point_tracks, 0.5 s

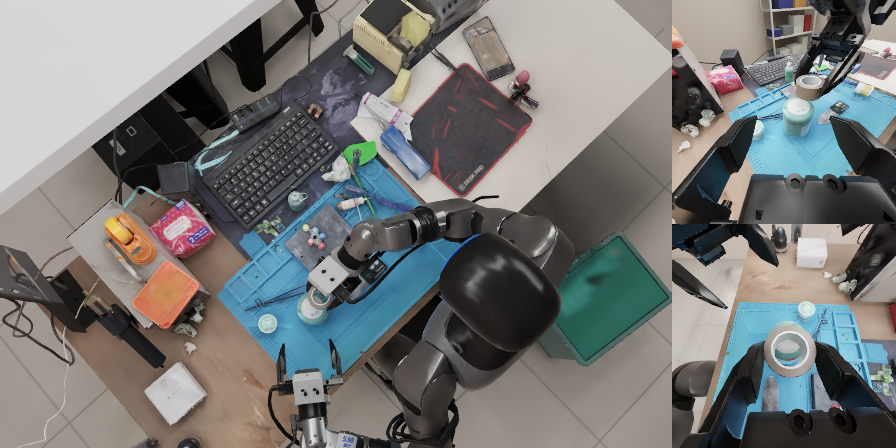R -29 137 1081, -51 70 49, -73 -66 19, 49. L -52 226 1049, -10 -86 51, 99 -10 4, 81. Camera 1201, 0 -21 -98
0: (353.9, 253.4, 1.022)
1: (333.7, 309.2, 1.075)
2: (307.3, 284.3, 1.087)
10: (312.9, 414.6, 0.988)
11: (334.9, 344.5, 1.051)
12: (279.7, 350.4, 1.047)

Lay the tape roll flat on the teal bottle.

0: (347.6, 259.2, 1.017)
1: (320.5, 307.2, 1.075)
2: (309.8, 297.9, 1.079)
10: (312.9, 414.6, 0.988)
11: (335.0, 344.5, 1.051)
12: (279.6, 350.4, 1.047)
